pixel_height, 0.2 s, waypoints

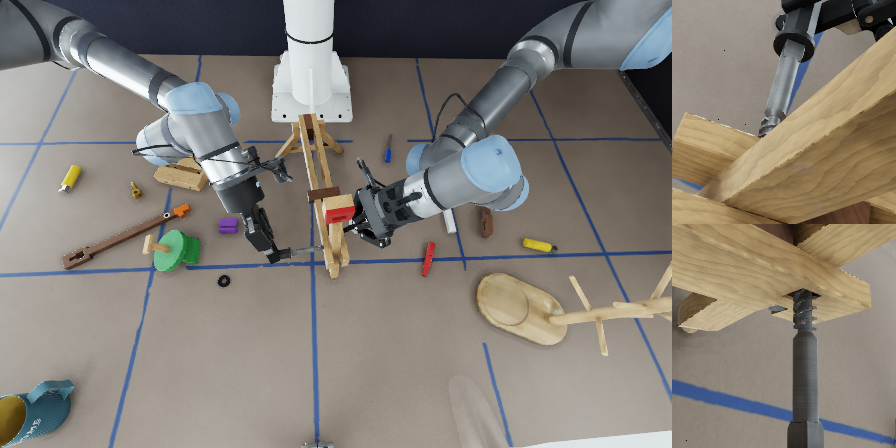R -100 552 181, 38 68 -62, 14 -71 -69, 18. L 55 555 243, -59 81 1, -39 -30 87, 0. Camera 703, 4 91 41, 100 -5 0

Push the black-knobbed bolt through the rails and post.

R276254149500500500482 L349229148500500500499
